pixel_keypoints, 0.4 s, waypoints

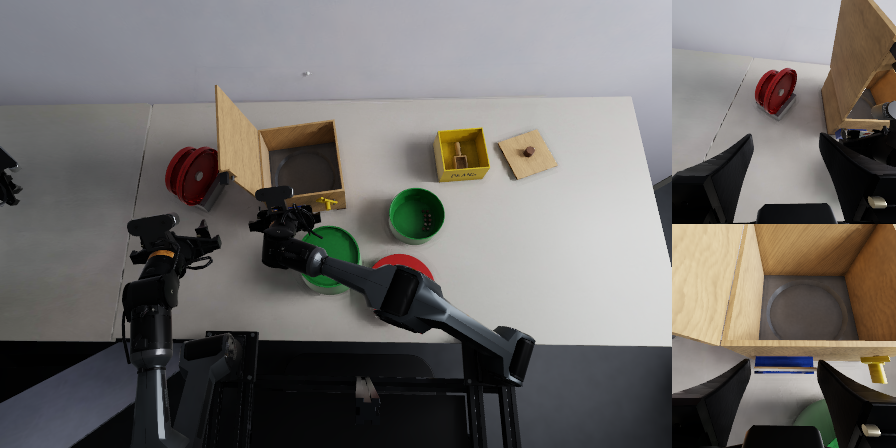R -118 -30 1002, -2 -34 94, 99 -12 -2, 75. L -306 12 827, -11 -50 86, 98 -18 3, 75. Camera 1031, -5 -30 -95

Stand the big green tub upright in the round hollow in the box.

R455511439443489446474482447 L335561500373503500324515500
